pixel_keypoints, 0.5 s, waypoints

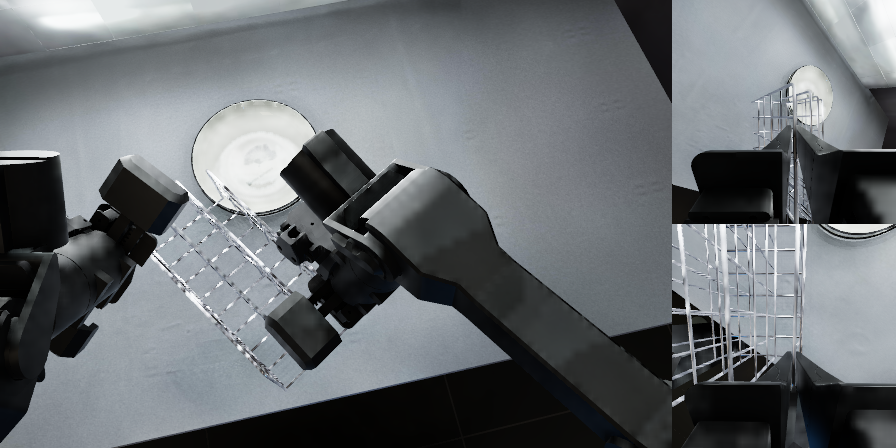R 3 77 616, -25 34 91, 69 -60 41, 1. L -194 14 568, 9 -24 97, 61 -76 -24, 2. Camera 753, 0 -36 -93

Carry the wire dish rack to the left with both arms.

R427565526408622521418607519 L133622515207543514199564511
